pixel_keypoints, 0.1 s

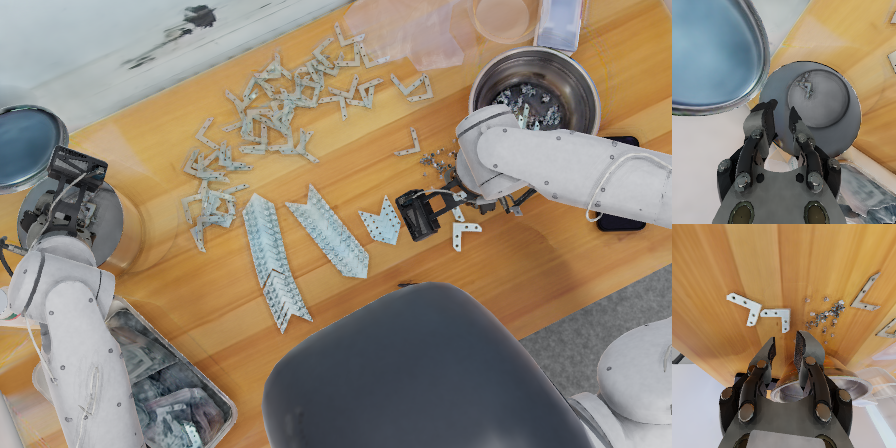R 200 -52 1265, 0 16 99, -42 -90 14, 25. L -384 -15 1160, -31 -38 87, 85 31 43, 15. Camera 1285, 0 -16 -99

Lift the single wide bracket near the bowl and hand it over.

R644426514637469513626433512 L227537500240491501212477499
